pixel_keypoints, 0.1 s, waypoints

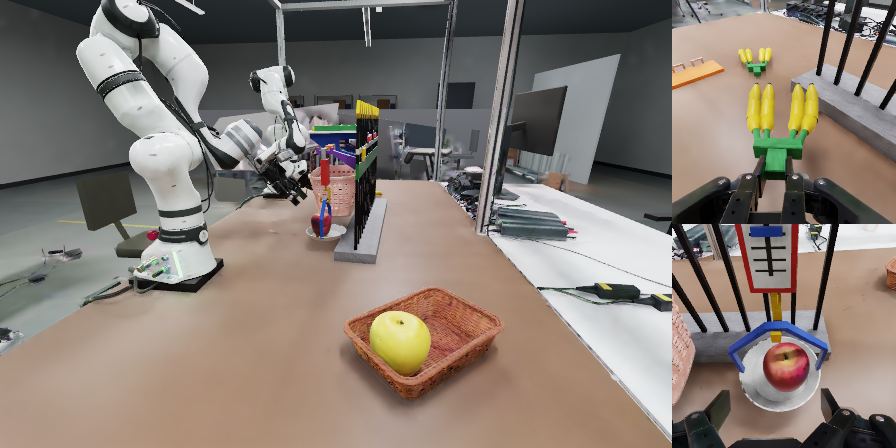R -122 -82 1129, 70 71 9, -19 31 -93, 88. L -76 -163 1608, 67 39 63, 61 21 -77, 21. Camera 454, 0 -95 -32

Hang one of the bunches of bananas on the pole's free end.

R443430499471461504462473495 L469433506486451512483450502
